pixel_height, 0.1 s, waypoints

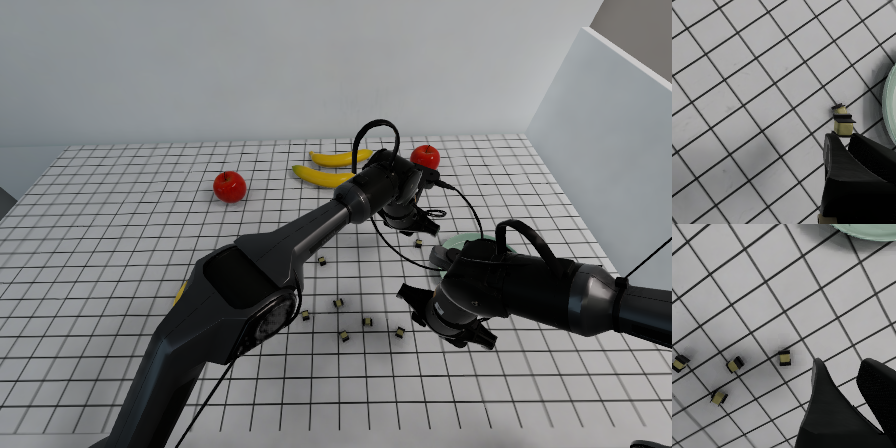R 149 502 188, 2 98 18, 84 9 -54, 30. L 134 502 394, 29 90 31, 80 -5 -59, 12. Camera 583, -2 78 63, 100 3 0

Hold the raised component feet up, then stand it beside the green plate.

R433324081499501500501 L398246027489501514488
